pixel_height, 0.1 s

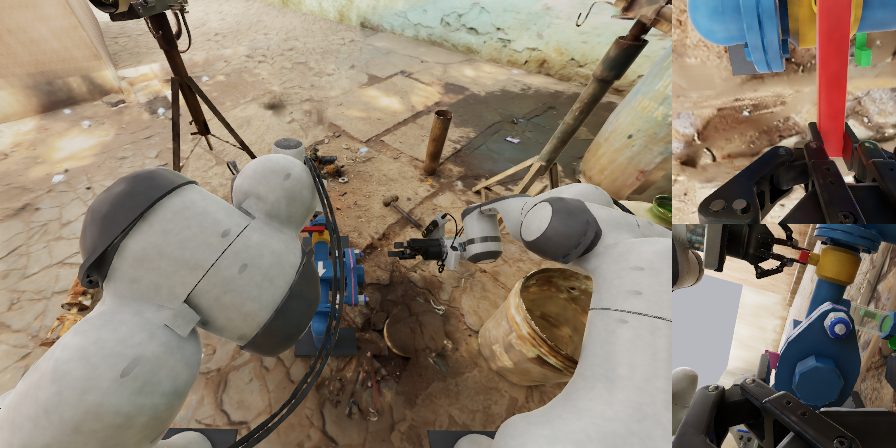R 181 721 492, -100 -3 -3, -4 96 26, 87. L -150 690 557, -9 100 1, -6 1 -100, 20. Camera 919, 0 76 64, 100 1 0

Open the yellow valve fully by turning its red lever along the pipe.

R391250198500500500499 L296224228499525500481
